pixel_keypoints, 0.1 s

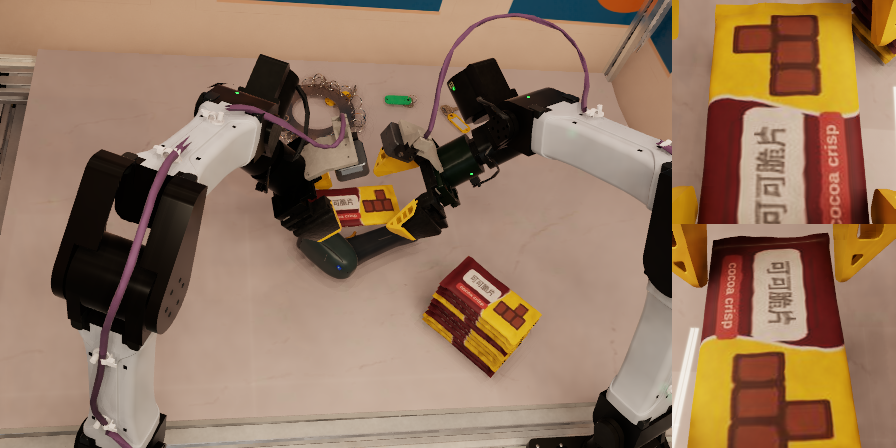R 72 -38 961, -84 42 35, -14 -79 60, 92. L -9 -27 941, 57 40 71, 17 79 -59, 66. Camera 887, 14 -58 -80

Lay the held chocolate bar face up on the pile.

R624408495554516491537418493 L437409500496490513491452487
